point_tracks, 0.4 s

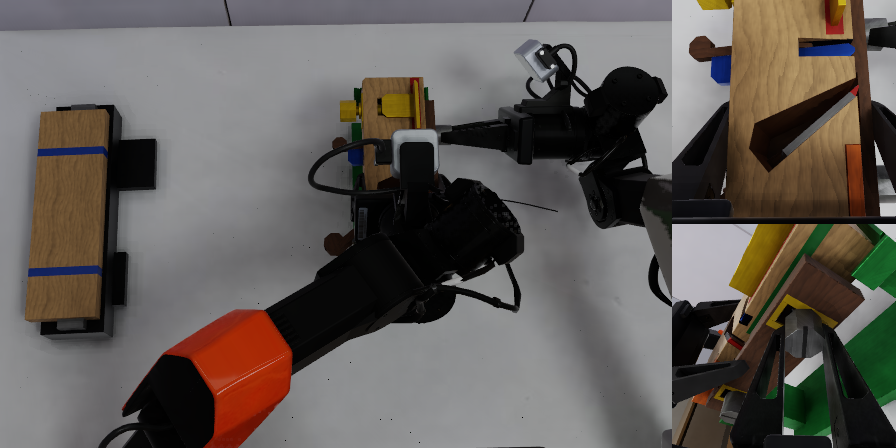R 128 -100 861, -100 2 -1, -1 -26 96, 22. L 71 -46 821, -1 -53 85, 100 -1 1, 80. Camera 913, 0 -30 -95
0: (554.8, 133.7, 0.862)
1: (452.0, 138.1, 0.841)
2: (446.2, 132.6, 0.881)
10: (412.4, 242.9, 0.719)
11: (447.7, 181.1, 0.821)
12: (355.2, 181.9, 0.820)

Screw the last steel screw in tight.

0: (551.6, 134.5, 0.864)
1: (447.3, 129.5, 0.854)
2: (445.0, 140.9, 0.871)
10: (412.4, 242.9, 0.719)
11: (429.0, 181.3, 0.821)
12: (374.0, 181.8, 0.821)
